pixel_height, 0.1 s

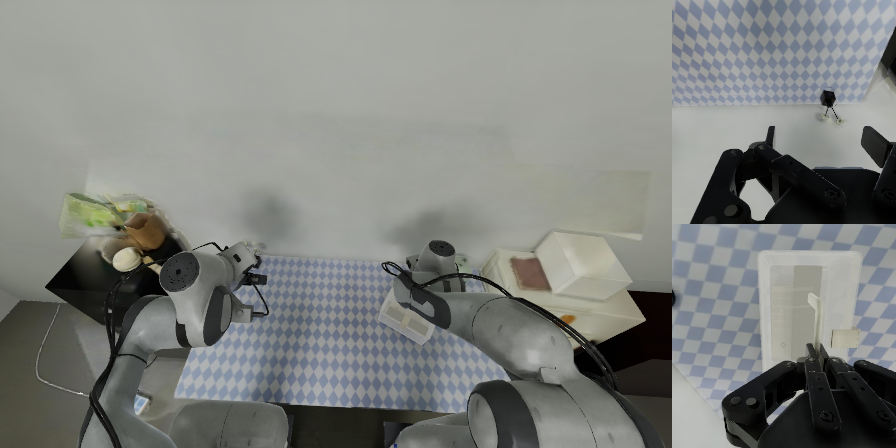R 300 926 452, -1 100 0, -53 -1 -85, 6. L -251 707 422, 3 88 48, -100 0 7, 88. Camera 1104, 2 74 68, 100 -2 0

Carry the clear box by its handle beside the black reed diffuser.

R410298220500498499494
